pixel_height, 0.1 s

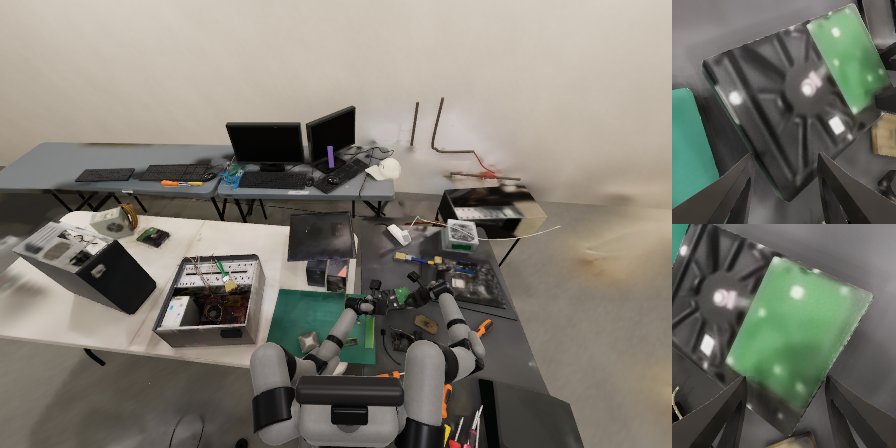R 315 1172 608, -49 85 17, 75 32 58, 51. L 192 1174 583, 56 74 36, 82 -44 -37, 41. Camera 1223, -1 73 68, 100 2 0

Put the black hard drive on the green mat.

R402301052500496507498 L388304072501504491499
